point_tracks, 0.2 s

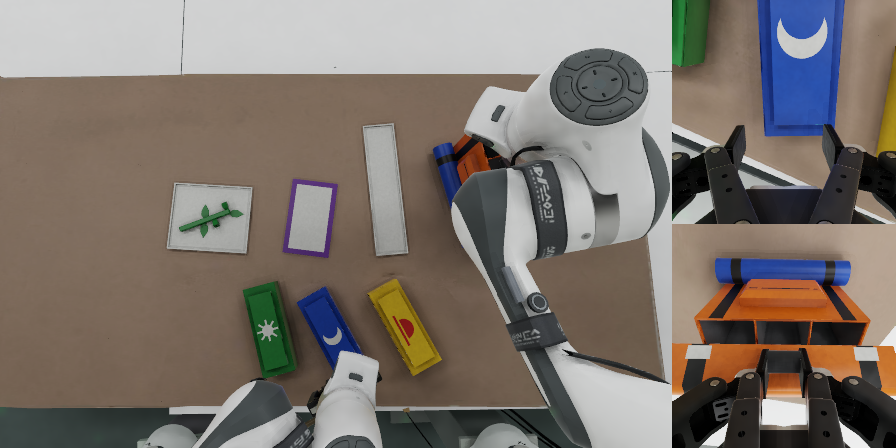R 299 -101 629, 23 5 97, -27 -96 11, 28. L 16 310 741, 1 12 99, 88 -47 5, 64. Camera 870, -1 -12 -99
0: (529.1, 147.8, 0.513)
1: (514.2, 178.4, 0.627)
2: (505.1, 152.5, 0.632)
10: (344.9, 397.7, 0.622)
11: (362.2, 366.7, 0.743)
12: (325.8, 387.2, 0.739)

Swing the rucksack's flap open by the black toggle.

0: (580.1, 129.9, 0.480)
1: (544.3, 160.8, 0.597)
2: (540.3, 149.3, 0.600)
10: (344.9, 397.7, 0.622)
11: (362.3, 366.7, 0.743)
12: (325.8, 387.2, 0.739)
